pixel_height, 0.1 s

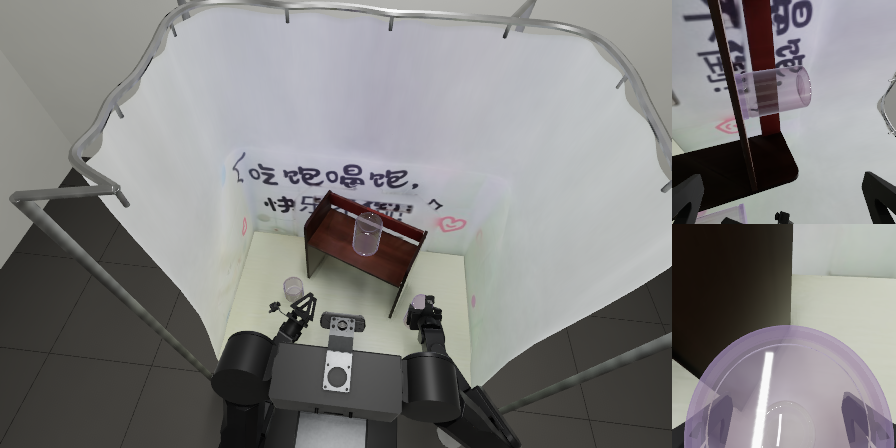R 329 1261 522, 1 55 83, 100 2 -3, 67. L -56 1166 510, 54 -26 80, -7 -96 -26, 99. Camera 1461, 2 82 57, 100 -2 0

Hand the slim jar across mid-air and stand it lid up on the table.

R418304183498500498489 L312299295500500500501
